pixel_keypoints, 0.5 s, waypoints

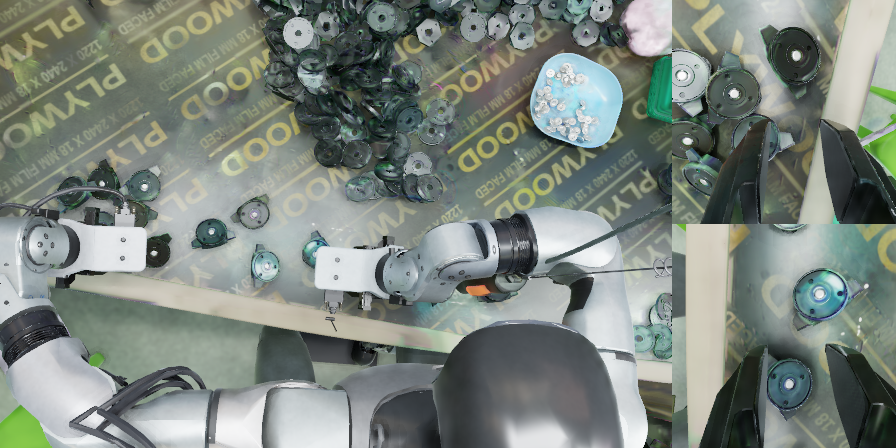R 17 63 807, -48 4 88, 10 -99 11, 31. L -285 34 768, 17 8 98, -3 100 -8, 28. Camera 874, 16 -8 -98

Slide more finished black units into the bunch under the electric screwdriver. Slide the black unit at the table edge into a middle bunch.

R559572551509594545513544544 L231532552283568544287519545
